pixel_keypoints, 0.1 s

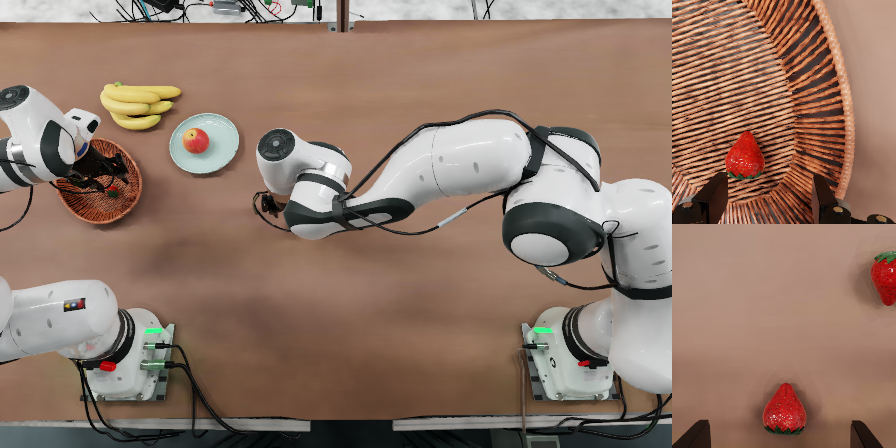R -106 -26 1047, 1 33 95, 100 -2 0, 89. L -592 -107 1068, 3 35 94, 92 -37 11, 60. Camera 1024, -1 -35 -94

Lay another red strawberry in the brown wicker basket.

R464453474450483477489482476 L270405493312430495279446494
